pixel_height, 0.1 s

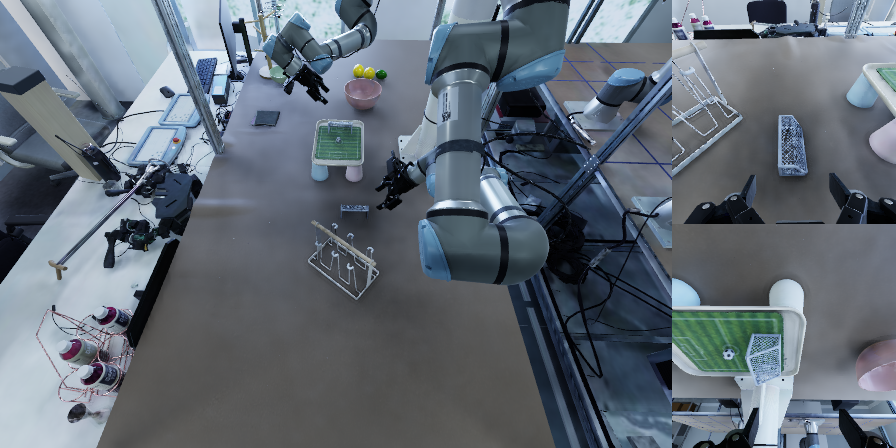R -42 779 1245, 70 71 -4, 6 0 100, 88. L 150 902 762, -66 76 2, 4 1 100, 88. Camera 1004, -1 81 58, 100 1 0

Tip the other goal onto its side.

R328098224500500500500 L377199102500500500500
